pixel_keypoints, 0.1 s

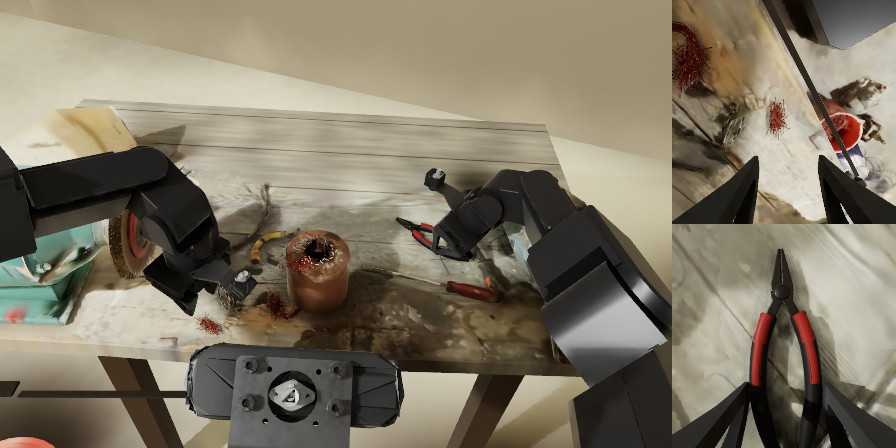R 196 30 970, -34 44 83, 65 -53 54, 53. L -196 106 775, -2 70 71, -52 60 -61, 42. Camera 729, 3 -70 -72

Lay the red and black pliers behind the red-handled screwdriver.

R631479501584540502602511498 L349525500348635498379588502
